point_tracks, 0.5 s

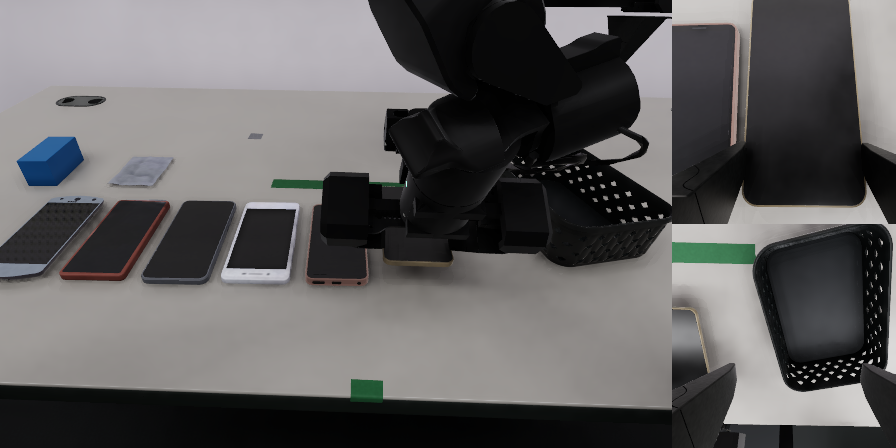R 242 -156 437, -1 88 47, 100 1 -1, 79. L 83 18 416, 2 37 93, 100 4 -3, 69. Camera 302, 1 -81 -59
0: (598.3, -58.6, 0.381)
1: (517.2, 77.0, 0.437)
2: (610.8, 77.8, 0.436)
10: (444.7, 187.8, 0.304)
11: (462.3, 243.5, 0.414)
12: (373.4, 239.8, 0.417)

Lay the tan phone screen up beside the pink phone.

0: (628.5, -53.9, 0.386)
1: (553.0, 82.7, 0.434)
2: (634.2, 77.1, 0.450)
10: (442.6, 220.0, 0.319)
11: (463.2, 264.3, 0.430)
12: (368.0, 261.9, 0.432)
